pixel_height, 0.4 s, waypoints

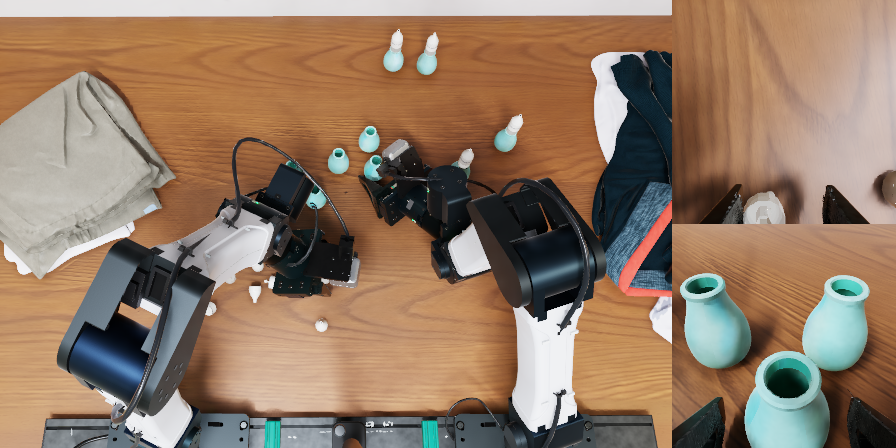R 77 890 408, -59 38 71, 78 3 63, 59. L -9 881 211, 50 85 -15, -18 -7 -98, 38. Camera 908, 1 94 33, 100 -1 0

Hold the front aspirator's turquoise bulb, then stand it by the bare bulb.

R424202091501500501501 L312225119501500463501
